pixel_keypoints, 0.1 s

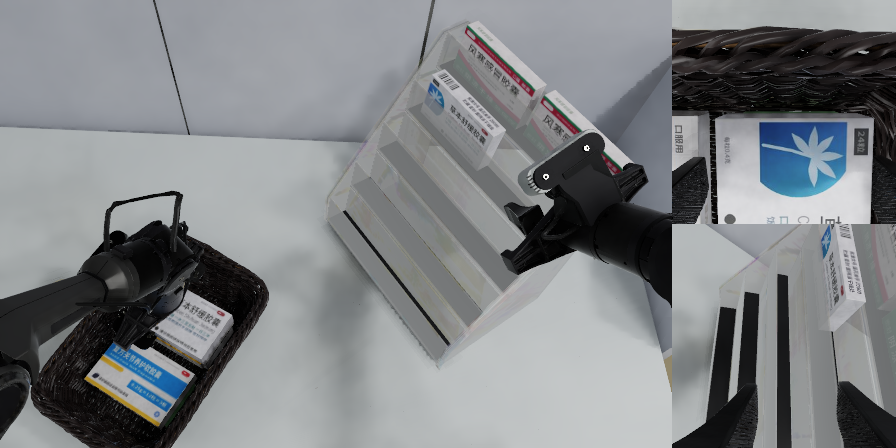R 213 -25 666, -30 -25 92, 82 -56 11, 43. L -249 116 863, -26 36 89, 49 -75 45, 85. Camera 897, 4 -50 -86

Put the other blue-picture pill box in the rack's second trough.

R772509500669492499719440500 L327588506347583503305664508
